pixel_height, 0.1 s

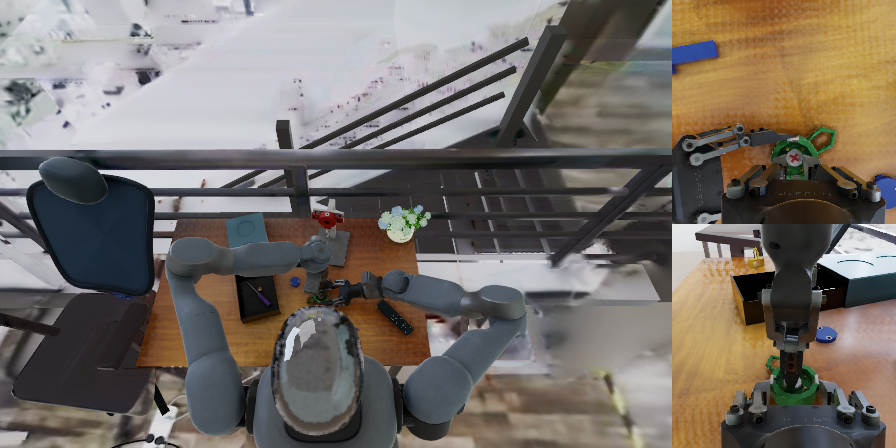R -67 1256 508, -86 50 8, 9 1 100, 52. L -72 1244 505, 1 100 -1, -98 1 18, 19. Camera 1268, -1 84 55, 100 1 0

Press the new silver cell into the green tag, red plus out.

R322296012500500500459 L321295023500500500481
